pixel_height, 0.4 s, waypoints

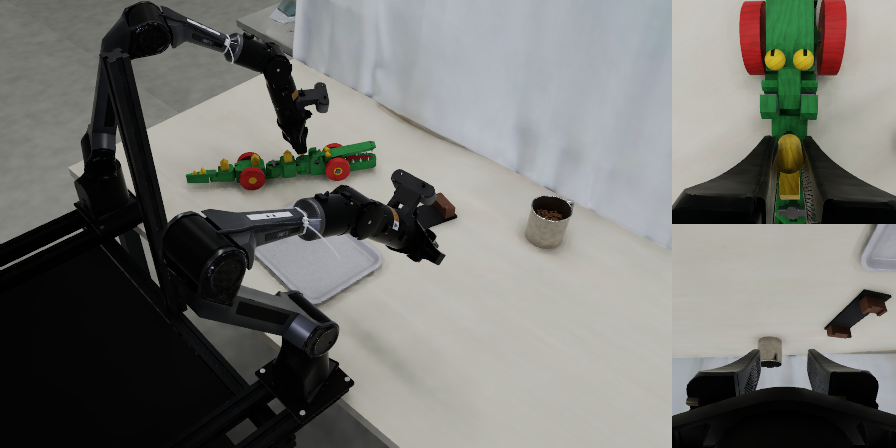R 143 788 820, 52 71 47, -66 0 75, 43. L -78 883 1223, 20 98 8, 14 5 -99, 15. Camera 967, 0 68 74, 100 0 0

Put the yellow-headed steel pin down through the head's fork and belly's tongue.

R421240179500499500501 L301149072500500500485
